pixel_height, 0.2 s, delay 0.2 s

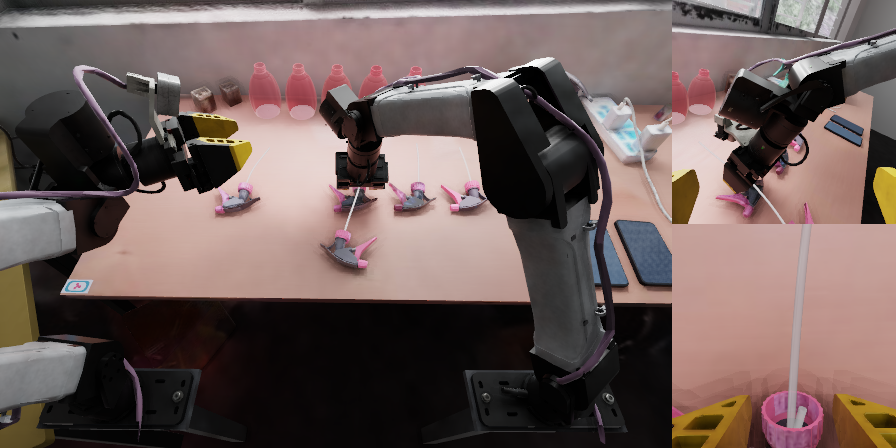R 52 534 494, 2 95 32, 100 -2 -1, 42. L -140 305 373, 90 0 44, 42 -30 -86, 89. Camera 558, 0 81 59, 100 0 0

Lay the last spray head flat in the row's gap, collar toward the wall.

R360179048500500500499 L236137253500500500501
